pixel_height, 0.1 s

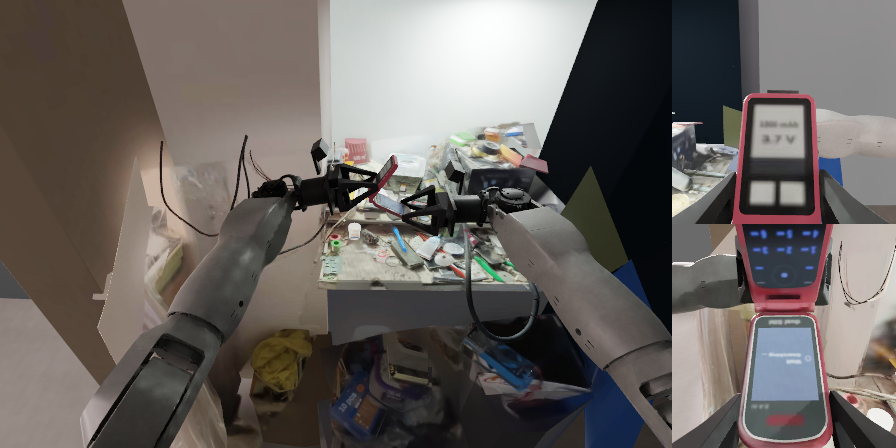R 150 389 594, -99 7 8, 8 0 100, 52. L 72 324 599, 97 -22 -7, -7 0 -100, 51. Base. Camera 574, 0 58 81, 100 0 0

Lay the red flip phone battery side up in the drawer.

R406214175499500483489 L371191228501500517489
